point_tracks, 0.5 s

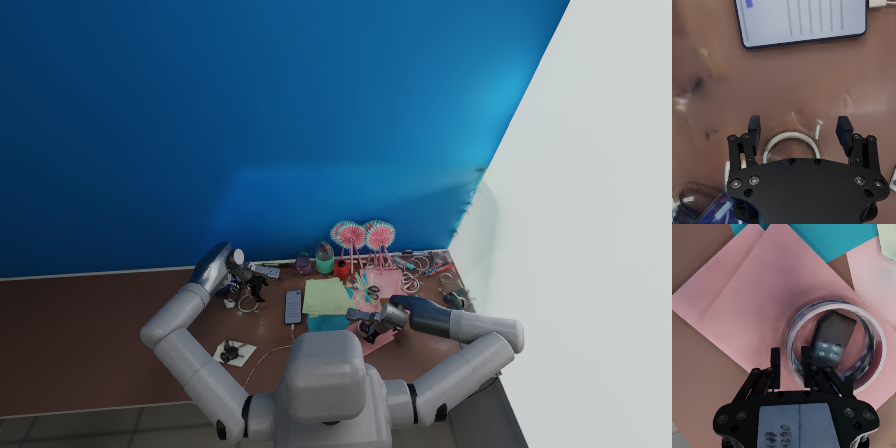R 129 457 1122, -28 58 77, 30 -71 64, 18. L -311 291 1178, 31 65 69, -4 74 -67, 69. Camera 1189, -1 -67 -74
0: (379.3, 327.1, 1.030)
1: (366.4, 340.0, 1.110)
2: (368.5, 331.0, 1.135)
10: (248.8, 277.3, 1.094)
11: (261.3, 301.3, 1.148)
12: (265.8, 282.5, 1.208)

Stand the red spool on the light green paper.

0: (380.2, 322.7, 0.999)
1: (365.3, 342.7, 1.063)
2: (370.4, 321.0, 1.120)
10: (248.8, 277.3, 1.094)
11: (261.3, 301.4, 1.148)
12: (265.8, 282.4, 1.208)
